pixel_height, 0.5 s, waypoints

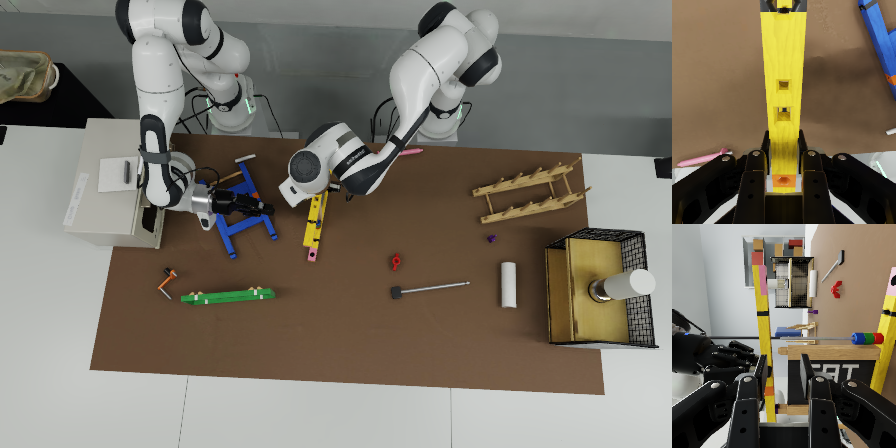R -197 1260 397, 99 0 -16, -1 100 0, 34. L -53 1225 452, 4 98 21, -99 0 17, 25. Camera 1449, 0 96 27, 100 0 0

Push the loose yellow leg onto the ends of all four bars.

R270210190502501499501 L319190205500500500475
